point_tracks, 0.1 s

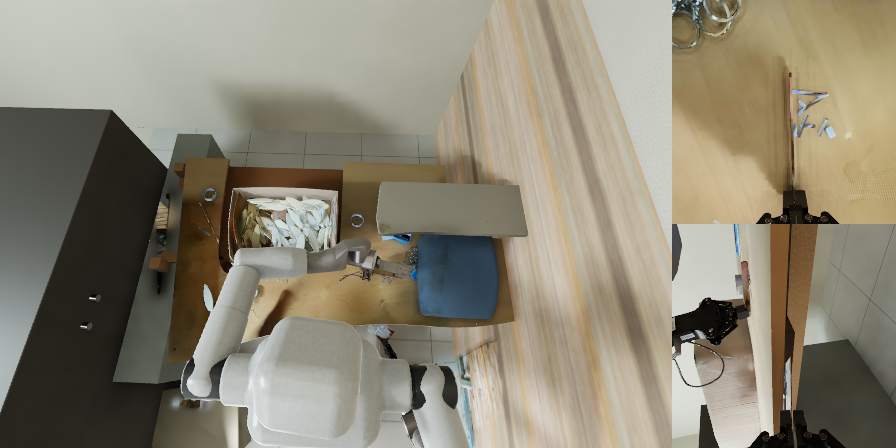R 171 413 1135, -31 -79 52, 1 55 84, 2. L 128 179 1209, 19 34 92, -26 92 -29, 1. Camera 1204, -1 -37 -93
0: (398.5, 377.1, 1.072)
1: (385.0, 340.7, 1.126)
2: (384.2, 342.3, 1.144)
10: (366.8, 264.5, 1.099)
11: (369.6, 274.4, 1.206)
12: (370.8, 269.1, 1.212)

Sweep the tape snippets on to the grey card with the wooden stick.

0: (398.5, 377.1, 1.072)
1: (385.0, 340.8, 1.126)
2: (384.3, 342.2, 1.143)
10: (366.5, 267.6, 1.094)
11: (369.0, 277.6, 1.201)
12: (370.2, 272.4, 1.207)
